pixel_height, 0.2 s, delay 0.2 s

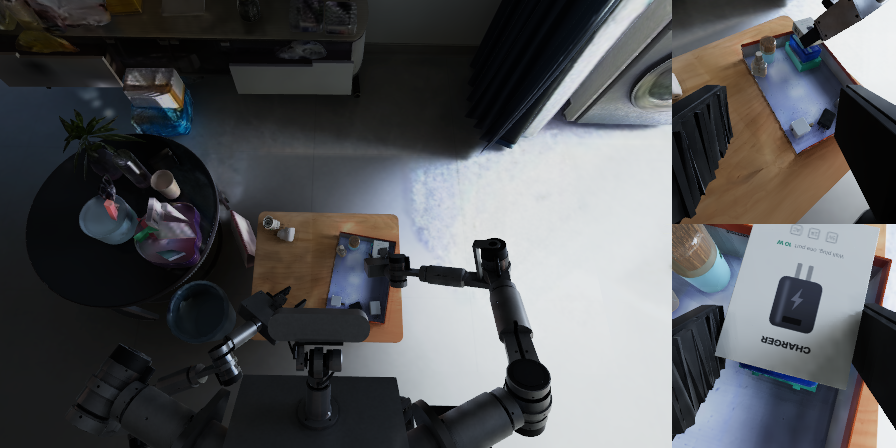R 182 1426 405, -7 86 51, 99 2 10, 62. L -109 1211 215, 54 64 54, 77 -12 -63, 53. Camera 1529, 1 94 35, 100 -1 0

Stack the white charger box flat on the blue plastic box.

R379259086500500500464 L294298318500500500500
